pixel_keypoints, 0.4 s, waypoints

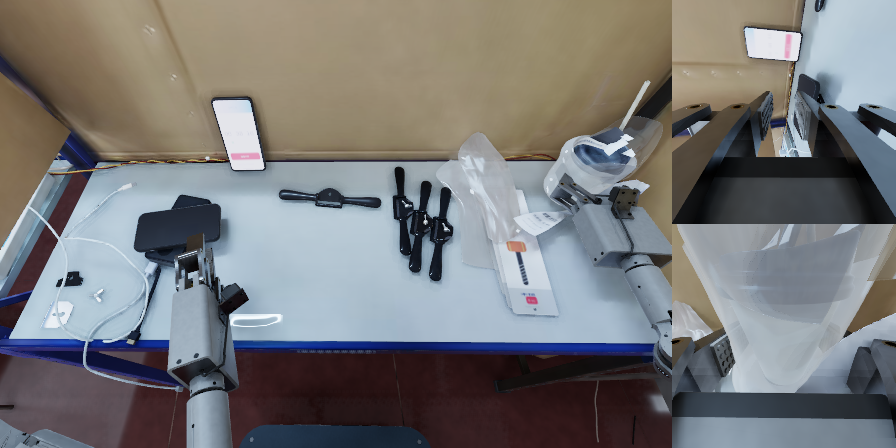R 456 -97 605, 9 -77 63, 100 6 -6, 65. L -202 40 487, -32 -66 68, 10 69 71, 25. Camera 545, -2 -51 -86

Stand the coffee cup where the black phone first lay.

R805591410747496421796499415 L370643506372557508360525502
